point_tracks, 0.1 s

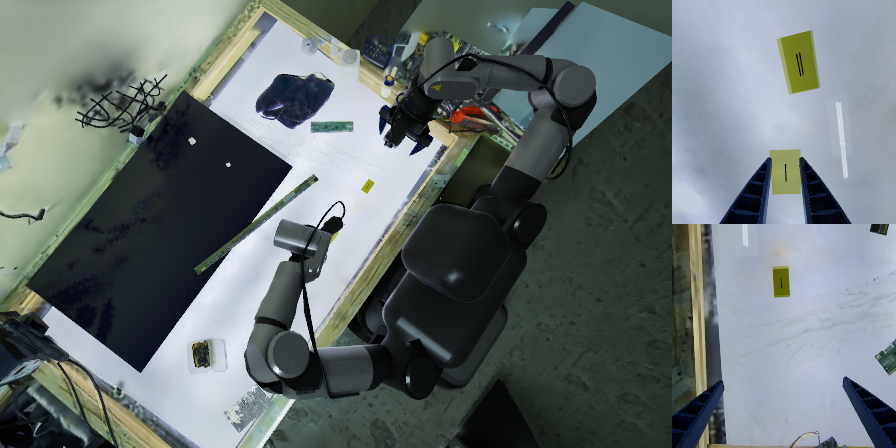R 176 -238 1024, -18 36 91, -81 -59 8, 100. L -80 78 1073, -1 12 99, 68 73 -8, 23. Camera 1114, 0 -13 -99
0: (412.6, 114.7, 0.914)
1: (414.2, 153.5, 1.019)
2: (380.1, 129.8, 1.029)
10: (307.0, 247.7, 0.954)
11: (314.5, 255.1, 1.071)
12: (304.9, 244.6, 1.075)

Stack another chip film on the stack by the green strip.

0: (412.6, 114.8, 0.914)
1: (414.3, 153.6, 1.019)
2: (380.0, 129.7, 1.029)
10: (319.5, 238.0, 0.961)
11: (325.2, 245.3, 1.079)
12: (316.2, 237.1, 1.082)
